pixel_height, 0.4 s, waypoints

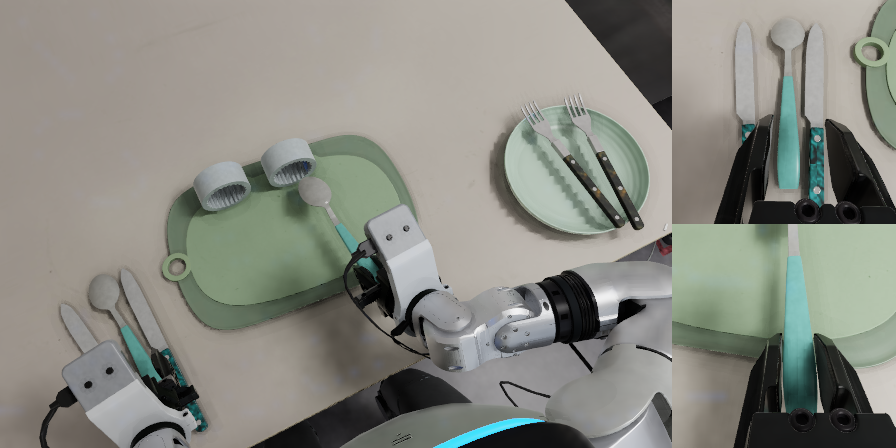R 37 625 190, -44 66 61, 85 10 51, 20. L -220 611 72, -44 61 66, 85 5 53, 33. Camera 675, 0 93 37, 100 0 0

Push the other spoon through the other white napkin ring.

R355269051502498501480 L138371060499495493501
